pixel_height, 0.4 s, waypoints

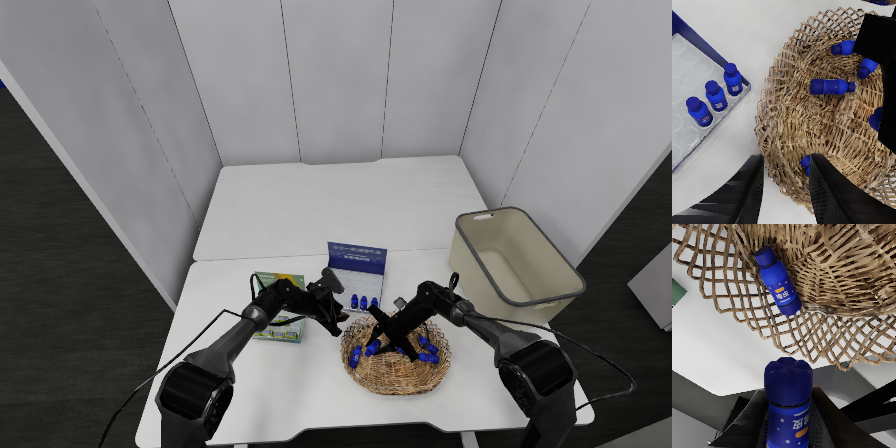R 75 844 374, -60 78 -18, 64 33 -69, 22. L -9 798 447, 61 76 22, 44 -10 -90, 27. Camera 994, -2 72 69, 100 3 0

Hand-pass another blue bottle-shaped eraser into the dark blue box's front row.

R353337176461539545478 L329334243523494483521
